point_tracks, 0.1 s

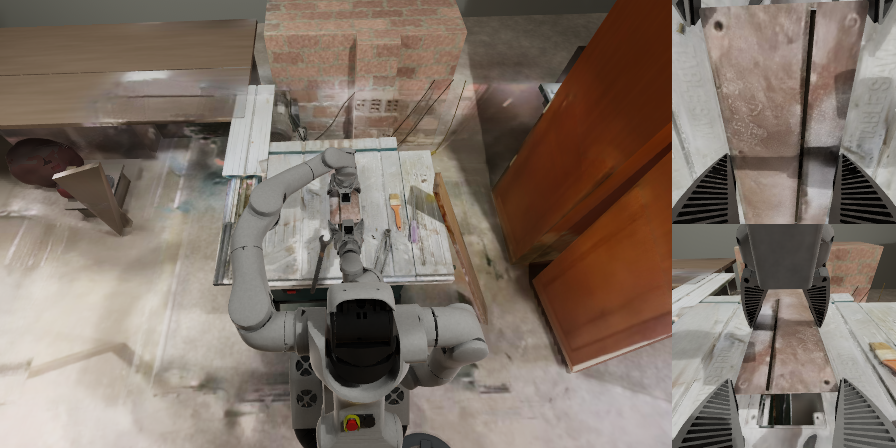R 37 -7 1382, -3 -48 88, 100 -4 2, 119. L 31 -133 1453, 0 17 99, -100 4 -1, 117. Camera 1292, -1 -49 -87
0: (347.5, 237.9, 1.277)
1: (327.8, 222.9, 1.381)
2: (363.3, 221.4, 1.383)
10: (344.4, 183.4, 1.335)
11: (326.9, 192.3, 1.452)
12: (360.3, 190.9, 1.454)

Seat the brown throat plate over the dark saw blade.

0: (347.5, 239.9, 1.291)
1: (328.1, 224.9, 1.395)
2: (363.0, 223.4, 1.397)
10: (344.6, 185.9, 1.348)
11: (332.1, 194.4, 1.466)
12: (355.5, 193.4, 1.467)
